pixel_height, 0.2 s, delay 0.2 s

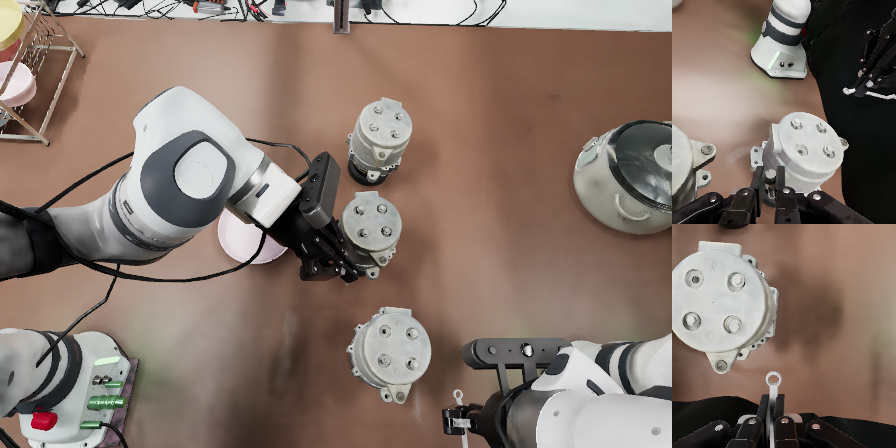R 192 587 -54, -13 99 1, 99 13 0, 7. L 31 572 149, 66 63 -41, -15 -42 -90, 13. Camera 838, 2 93 37, 100 -2 0

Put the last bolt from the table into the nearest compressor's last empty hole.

R464413250500500500493 L384321252526535468487
